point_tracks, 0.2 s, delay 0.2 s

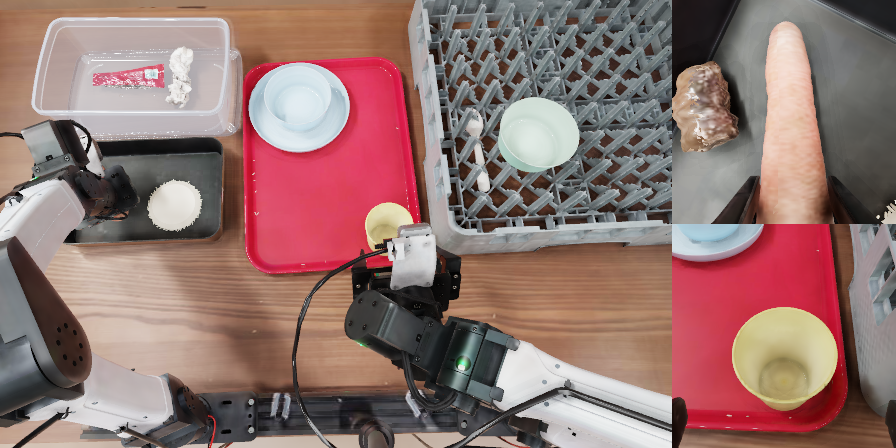R 89 43 673, -7 -59 80, 99 -10 1, 96. L -381 -44 800, -21 -3 98, 88 -45 17, 32. Camera 783, 0 -30 -95
0: (415.3, 317.2, 0.576)
1: (357.9, 258.3, 0.672)
2: (438.0, 250.2, 0.673)
10: (91.3, 196.8, 0.682)
11: (127.2, 191.8, 0.804)
12: (98.3, 205.2, 0.795)

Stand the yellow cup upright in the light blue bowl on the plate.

0: (407.7, 309.9, 0.625)
1: (355.0, 255.7, 0.720)
2: (430.2, 248.3, 0.722)
10: (94.7, 198.9, 0.690)
11: (136.7, 192.5, 0.814)
12: (96.9, 211.6, 0.802)
